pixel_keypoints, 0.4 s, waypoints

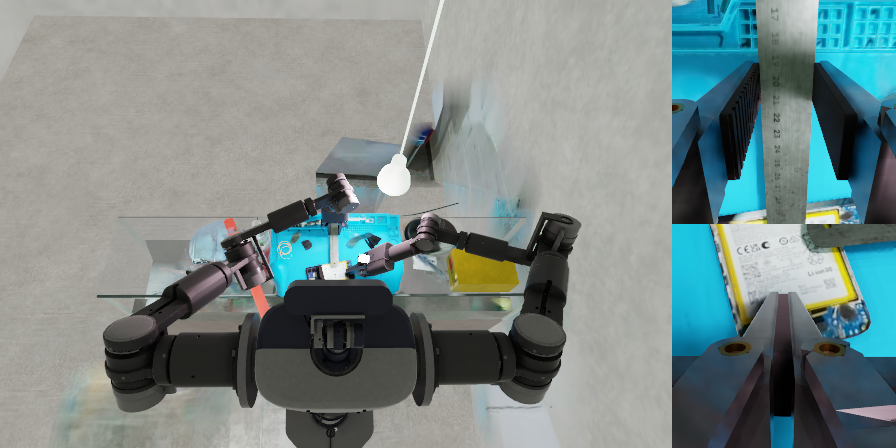R 50 160 1383, -60 32 73, 8 -89 45, 0. L -6 25 1440, -2 43 90, 100 0 3, 27. Camera 1334, 2 -46 -89

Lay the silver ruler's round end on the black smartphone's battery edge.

R538557501514574501515566501 L499489503503511502494511503
